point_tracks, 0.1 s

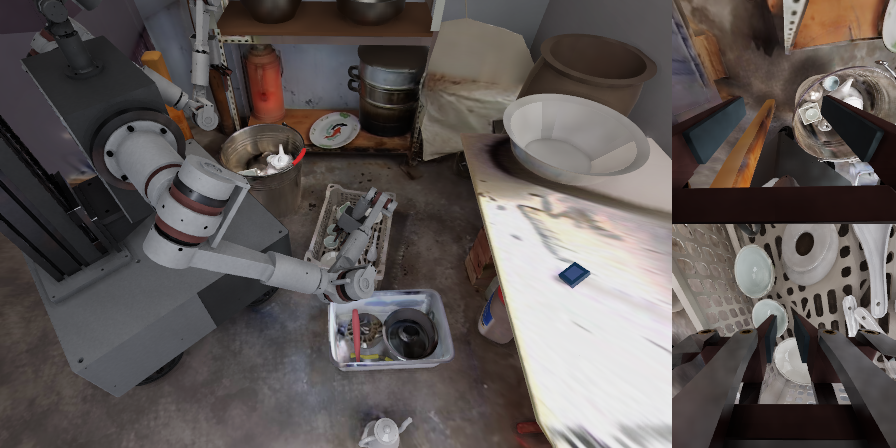R 13 61 1361, -29 47 83, 83 56 -3, 20. L -445 -497 1353, -3 64 76, 99 12 -5, 78. Camera 1166, 0 -64 -77
0: (349.8, 225.2, 1.261)
1: (335.2, 237.4, 1.362)
2: (344.0, 243.4, 1.361)
10: (208.1, 57.6, 1.261)
11: (228.6, 91.0, 1.351)
12: (202.7, 88.5, 1.356)

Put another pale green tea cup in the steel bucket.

0: (349.2, 226.2, 1.268)
1: (334.4, 238.3, 1.368)
2: (343.5, 244.4, 1.367)
10: (208.1, 57.6, 1.262)
11: (228.6, 91.0, 1.351)
12: (202.8, 88.5, 1.356)
